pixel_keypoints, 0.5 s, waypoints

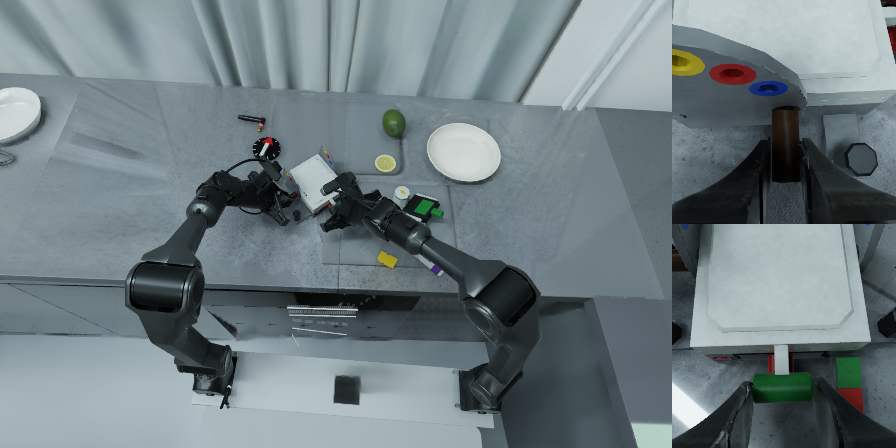R 7 -38 950, -38 -12 92, 80 -53 26, 31. L -122 -60 964, 51 3 86, 56 74 -37, 13. Camera 873, 1 -47 -88

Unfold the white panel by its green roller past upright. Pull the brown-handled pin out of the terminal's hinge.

R530481506505479512512473503 L423453511458466511454458507
